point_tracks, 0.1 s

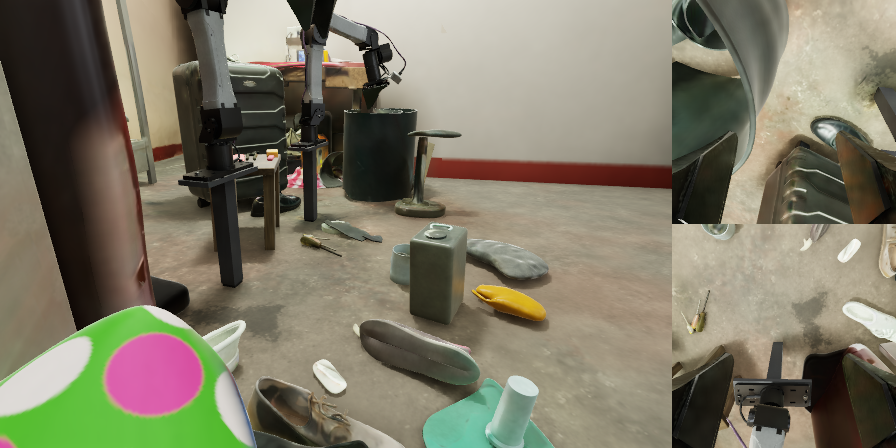R -35 -368 673, 44 88 17, -31 33 -89, 87. L 149 -503 1526, 26 89 37, -22 43 -88, 77. Camera 490, 0 -94 -34
0: (286.8, -39.5, 0.652)
1: (326.6, 29.8, 0.720)
2: (306.1, 20.4, 0.625)
10: (364.7, 74.7, 1.482)
11: (369.7, 106.1, 1.484)
12: (372.8, 102.9, 1.569)

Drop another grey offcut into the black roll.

0: (286.7, -39.5, 0.652)
1: (326.5, 29.7, 0.721)
2: (306.0, 20.3, 0.625)
10: (364.2, 77.0, 1.444)
11: (368.8, 109.7, 1.452)
12: (370.7, 105.6, 1.536)
